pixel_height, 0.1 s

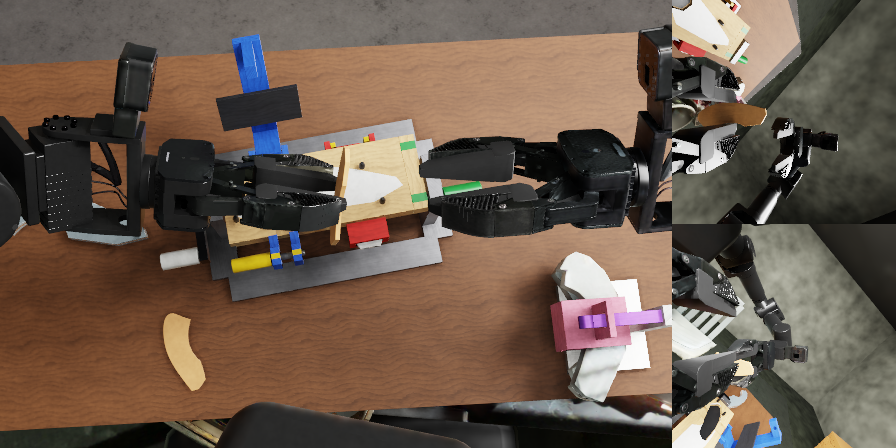R 83 689 172, -100 -1 -6, -5 71 70, 48. L -5 762 184, 99 16 -2, 10 -73 -67, 28. Camera 1266, 0 98 20, 100 0 0

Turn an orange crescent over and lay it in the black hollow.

R433187577500500500501 L363207461504516530489
